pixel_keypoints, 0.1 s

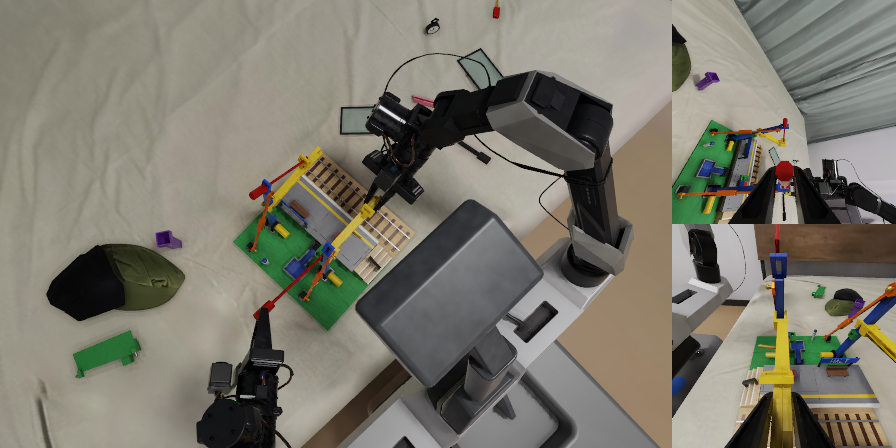R 69 -38 901, -46 64 62, -74 -66 13, 15. L -112 142 716, -2 -84 55, 33 -52 -79, 14. Camera 1060, 0 -21 -98

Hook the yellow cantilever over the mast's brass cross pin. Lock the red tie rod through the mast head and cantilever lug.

R570404501540477503531467500 L421762500428636508426643493
